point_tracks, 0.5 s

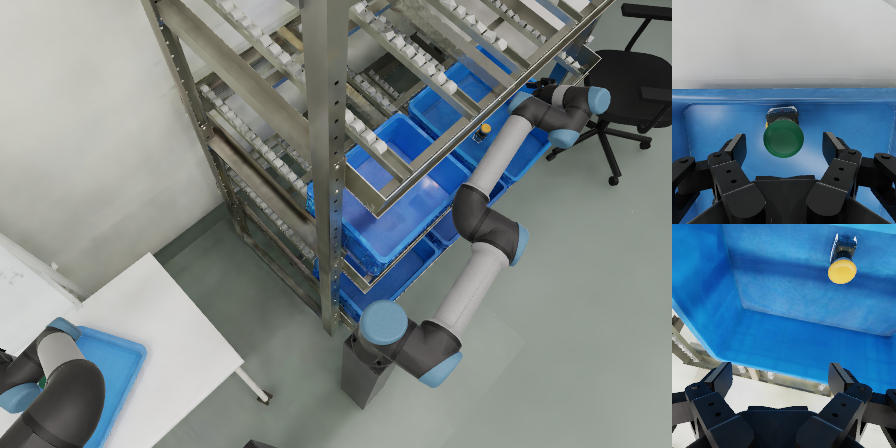R 633 -447 1581, -48 -30 83, -69 71 -14, 85. L -845 450 1321, 0 46 89, 27 -85 45, 68. Camera 1476, 0 -47 -88
0: (550.0, 96.7, 1.482)
1: (529.6, 83.9, 1.588)
2: (510.3, 104.4, 1.574)
10: (16.1, 373.1, 1.214)
11: (50.4, 365.3, 1.340)
12: (33.3, 396.2, 1.301)

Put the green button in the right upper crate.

0: (550.0, 96.6, 1.482)
1: (529.6, 83.9, 1.588)
2: (510.3, 104.5, 1.574)
10: (23.7, 375.5, 1.241)
11: (55.7, 369.1, 1.365)
12: (40.8, 396.5, 1.330)
